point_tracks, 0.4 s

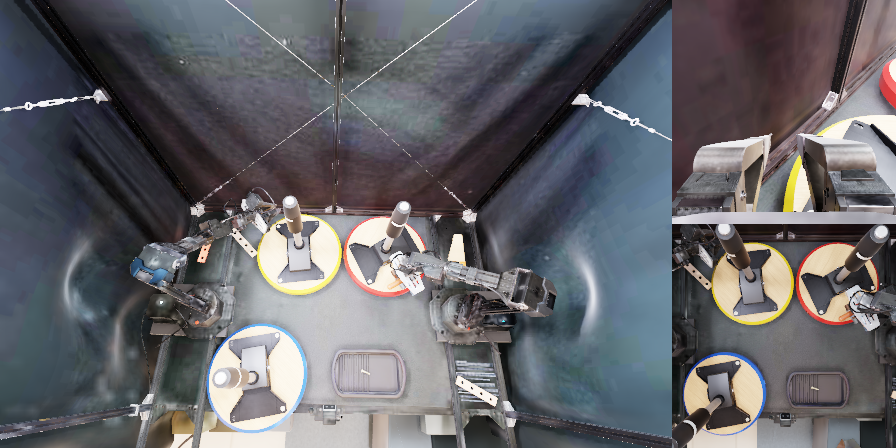R 234 210 1171, -2 44 90, -46 -80 38, 18. L -234 -62 1247, 68 -35 64, 65 69 -32, 19. Camera 1240, 2 -43 -90
0: (406.8, 271.3, 1.063)
1: (402.3, 285.7, 1.164)
2: (396.8, 276.7, 1.178)
10: (250.1, 218.7, 1.171)
11: (279.3, 211.6, 1.241)
12: (273.4, 204.9, 1.254)

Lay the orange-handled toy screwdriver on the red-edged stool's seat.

0: (403.1, 267.7, 1.086)
1: (397.7, 280.2, 1.190)
2: (395.2, 275.5, 1.198)
